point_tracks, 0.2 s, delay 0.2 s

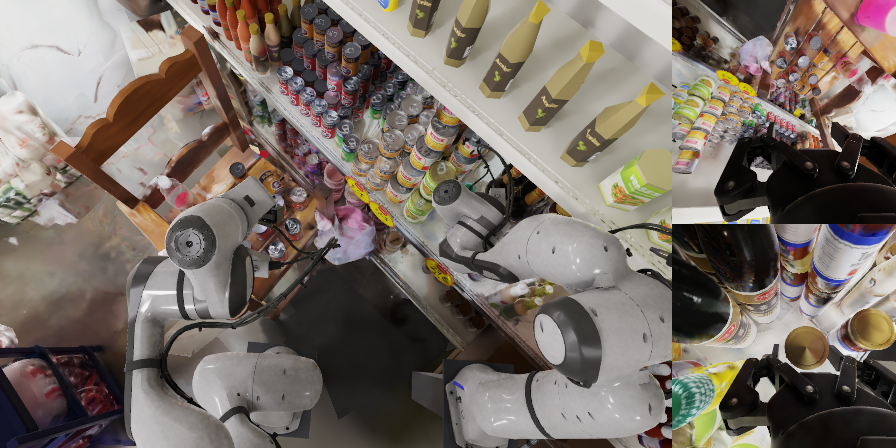R 417 36 1185, 49 32 81, -12 95 -30, 78. L -179 -40 861, 3 -20 98, -99 -12 1, 89. Camera 1335, 0 -30 -95
0: (468.1, 223.2, 1.088)
1: (477.1, 220.4, 1.200)
2: (476.7, 252.2, 1.171)
10: (237.4, 214.8, 0.744)
11: (227.7, 202.3, 0.862)
12: (277.8, 208.1, 0.861)

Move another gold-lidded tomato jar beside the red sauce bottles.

0: (468.1, 224.2, 1.090)
1: (477.1, 227.7, 1.196)
2: (476.9, 246.4, 1.179)
